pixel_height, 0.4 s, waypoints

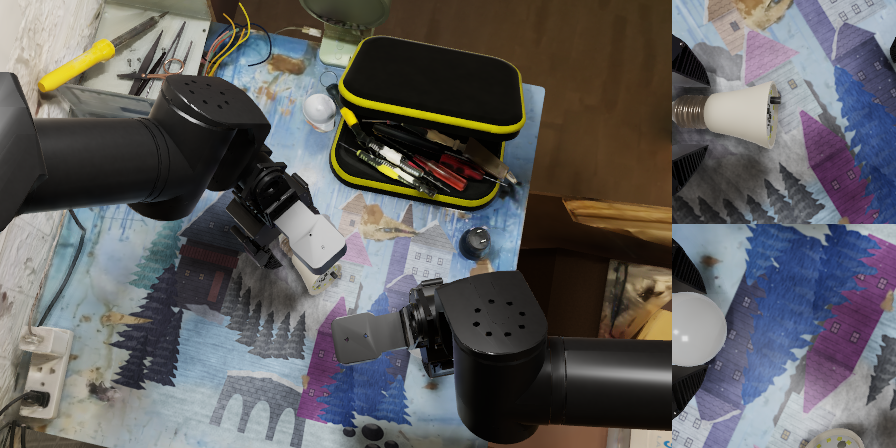R 114 973 111, -2 100 0, -20 -1 98, 56. L -61 982 230, 14 98 -16, -74 0 -68, 49. Camera 1000, 0 97 25, 100 0 0

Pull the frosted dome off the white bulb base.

R428335014500498497518 L289244017500500500501
